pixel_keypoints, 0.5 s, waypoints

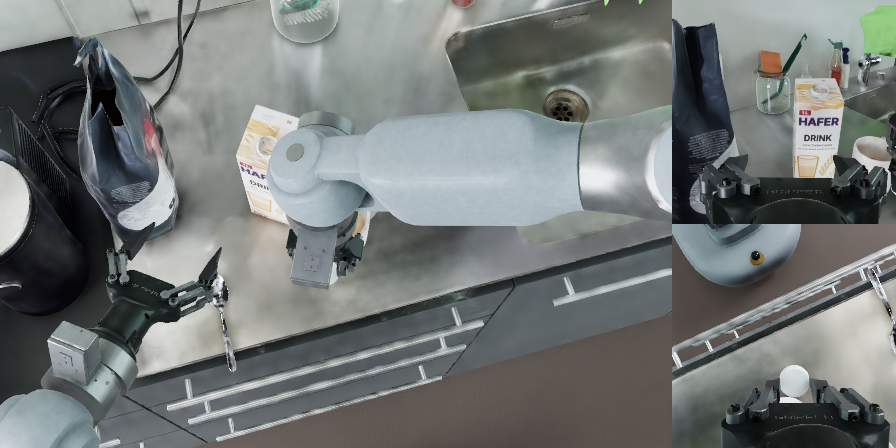R -13 64 957, 0 38 93, -99 -15 6, 31. L -187 16 885, 34 -68 65, 93 34 -14, 91. Camera 1002, 0 -38 -93

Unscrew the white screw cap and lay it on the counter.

R489553564503598557476591556 L293638494386552494302505495
